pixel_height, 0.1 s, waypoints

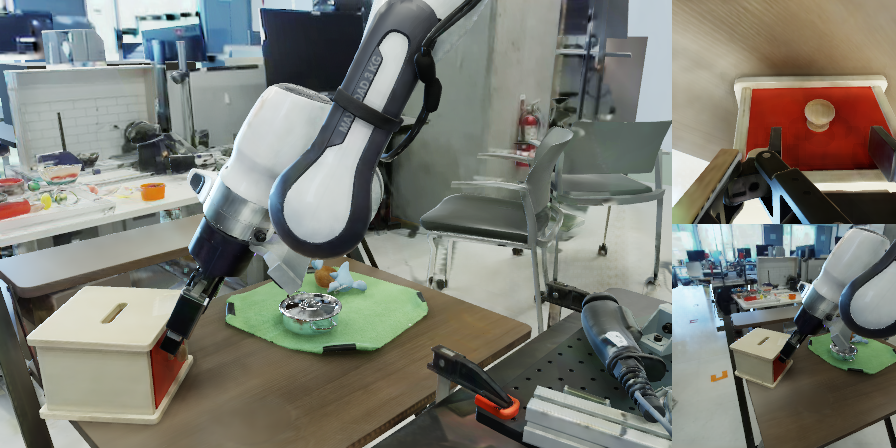R -199 363 678, -47 88 3, -7 -1 -100, 66. Camera 448, 0 30 95, 100 0 0

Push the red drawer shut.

R204304127501499497523
